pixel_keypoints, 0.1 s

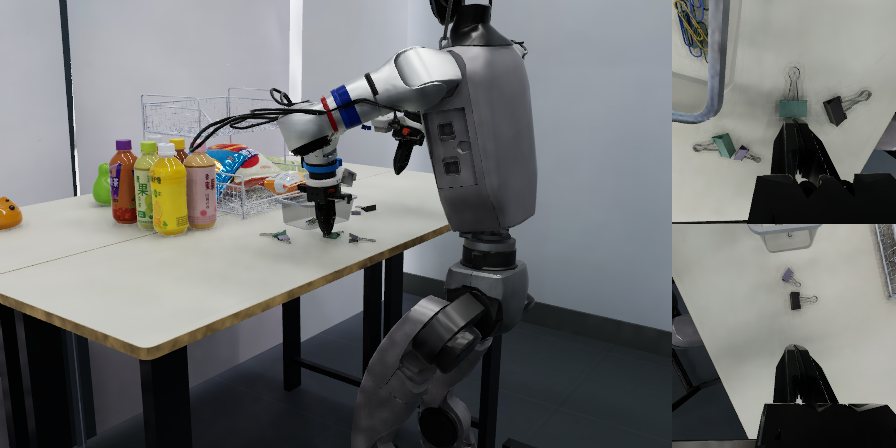R 132 -116 1517, -29 96 5, -55 -20 81, 0. L -16 12 1289, 7 93 35, 87 11 -48, 0. Camera 351, 0 -97 -25

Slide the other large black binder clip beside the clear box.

R578339500 L484413498495509499486507500
